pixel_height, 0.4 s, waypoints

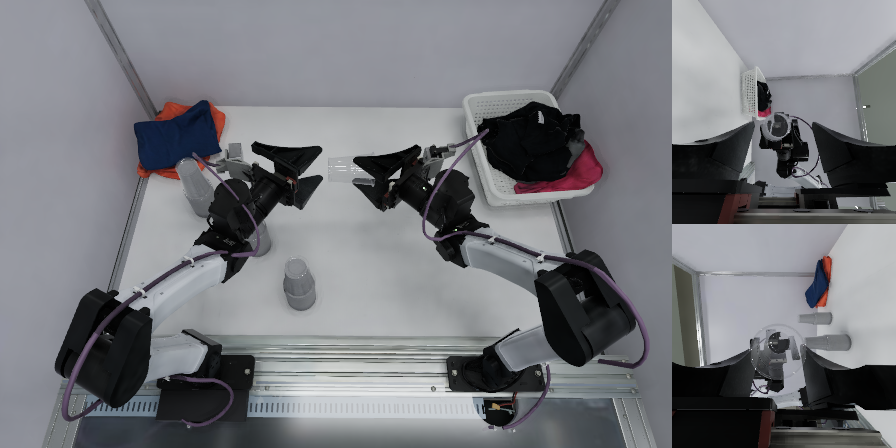R 57 677 495, -71 3 71, 2 100 -2, 68. L -39 659 493, 54 0 84, 6 -100 -4, 89. Camera 951, 0 88 48, 100 0 0

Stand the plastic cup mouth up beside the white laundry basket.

R405170267500501464499 L301200275518528557501
